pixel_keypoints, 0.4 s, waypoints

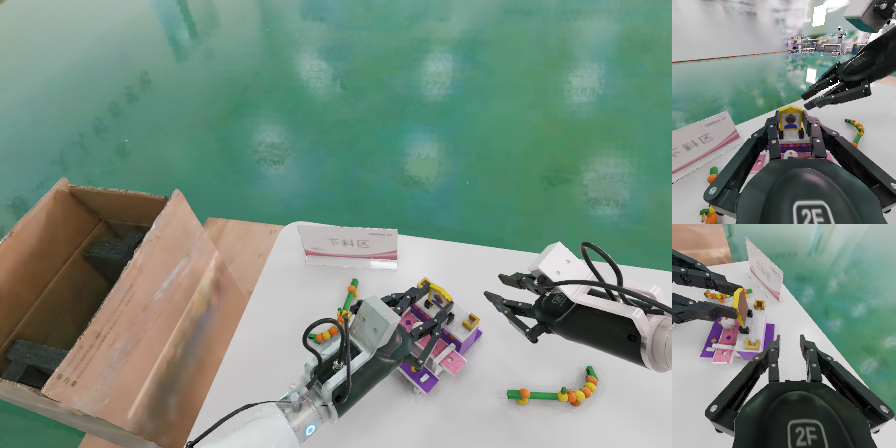R 264 105 651, -38 -8 92, 71 -67 24, 34. L 156 117 627, 76 -45 48, 65 53 -54, 39. Camera 719, -12 -64 -76

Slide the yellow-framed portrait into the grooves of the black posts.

R729627500651616499673577501 L547683507611627515590602498
